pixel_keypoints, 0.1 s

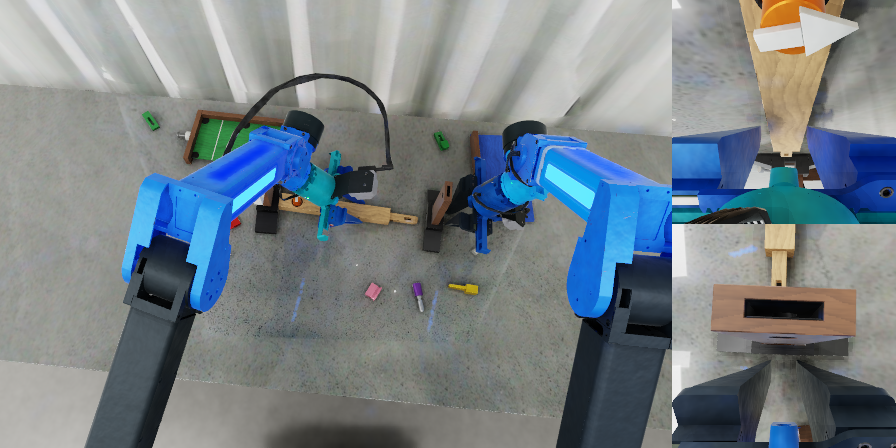R 211 -12 790, -42 30 86, 11 -92 37, 22. L 39 -24 800, 68 37 64, 14 -91 38, 38. Camera 750, 0 -38 -92

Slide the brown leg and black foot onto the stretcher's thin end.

R662457501614505503614478500 L474438499522460498519498502
